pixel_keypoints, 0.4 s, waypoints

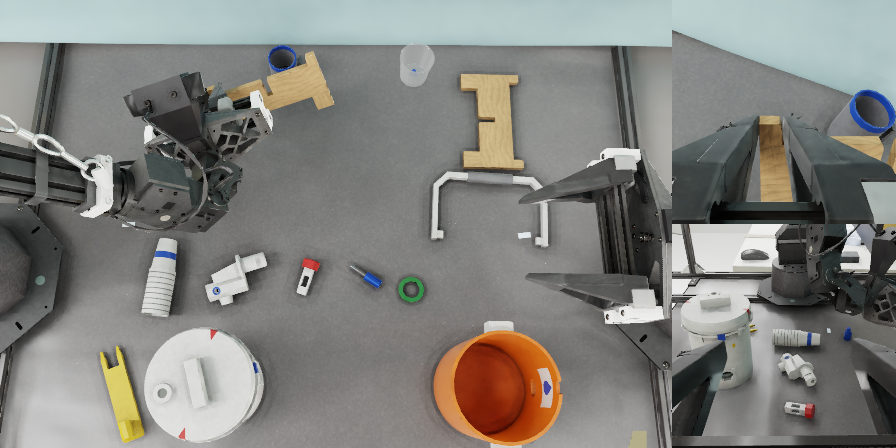R 180 12 536, -100 0 1, 0 -97 26, 65. L -164 -173 785, -10 -75 65, 95 -26 -16, 12. Camera 810, 0 -28 -96

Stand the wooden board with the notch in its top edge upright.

R833518500 L409462534447347495432342492
